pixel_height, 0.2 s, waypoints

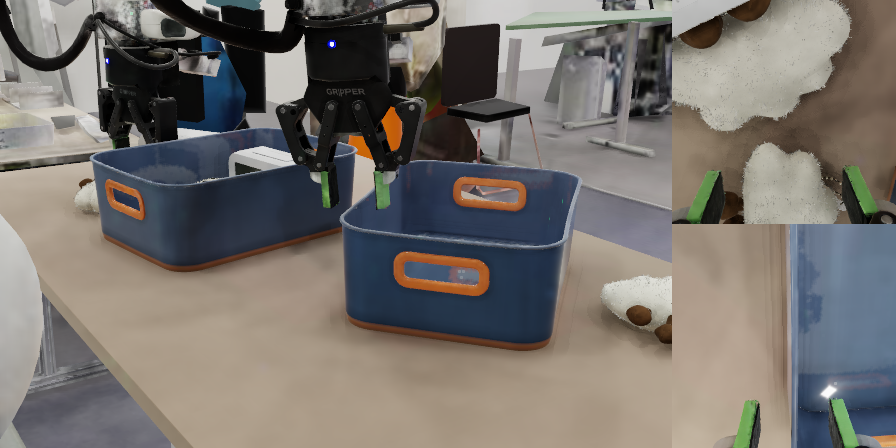R 21 224 798, 7 100 -3, 95 -8 -30, 42. L -260 281 1139, 0 100 1, 73 0 -69, 71. Camera 327, 0 30 95, 100 -1 0

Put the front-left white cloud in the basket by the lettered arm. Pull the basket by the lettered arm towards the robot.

R357206095500500500499 L140178033500500500501
